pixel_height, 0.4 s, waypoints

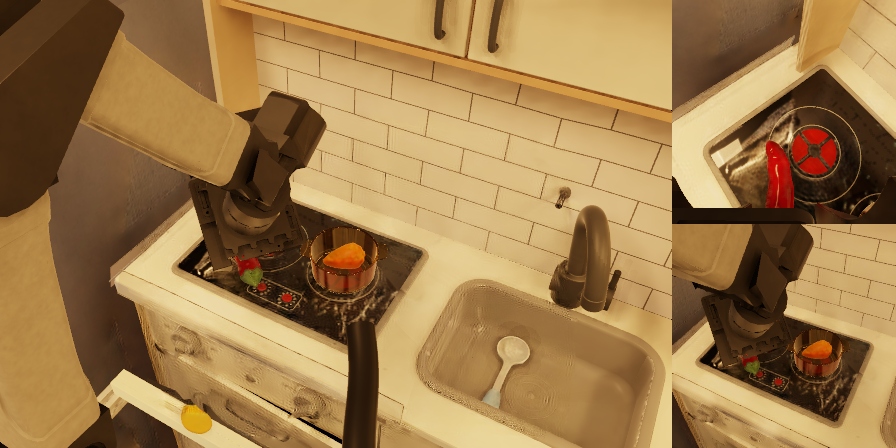R -100 557 550, -23 77 60, 93 -2 38, 55. Camera 667, 0 67 74, 100 0 0

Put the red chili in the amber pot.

R252272086497504501500
